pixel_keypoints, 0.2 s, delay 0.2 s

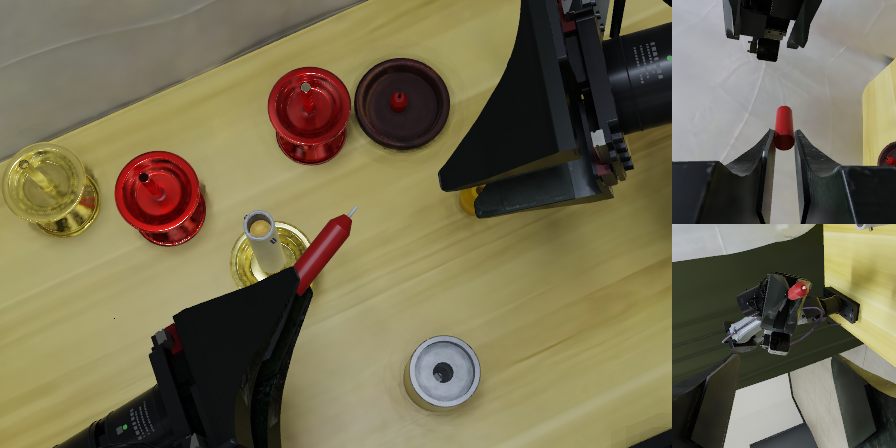R 86 -26 620, -92 22 32, 36 20 91, 74. L -30 48 660, 84 -52 -15, 40 41 82, 16. Camera 958, 0 -23 -97

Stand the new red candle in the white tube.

R847375487627427474659480486 L294754470453623448439610466
